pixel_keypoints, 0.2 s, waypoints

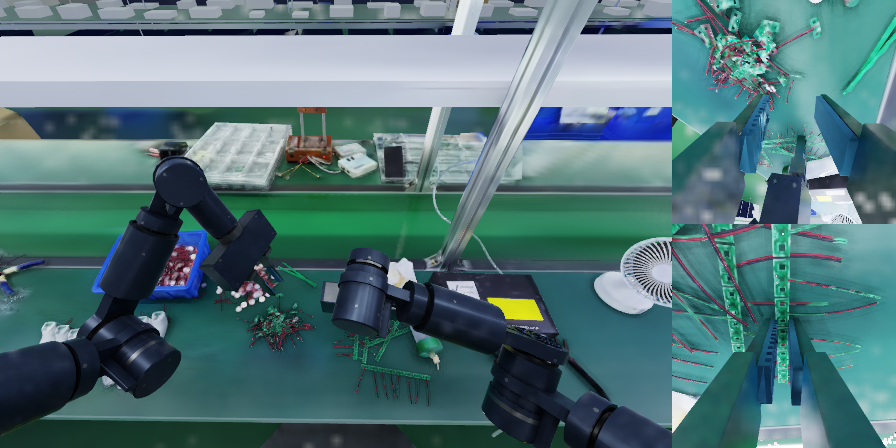R 54 227 664, 2 55 83, -99 -9 8, 7. L -144 139 628, 41 73 54, 33 -68 66, 31. Base. Head 0 46. Camera 651, -1 -69 -72

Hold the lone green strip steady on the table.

R525615500526639500517637500 L408537500443579496434602503 B500500500
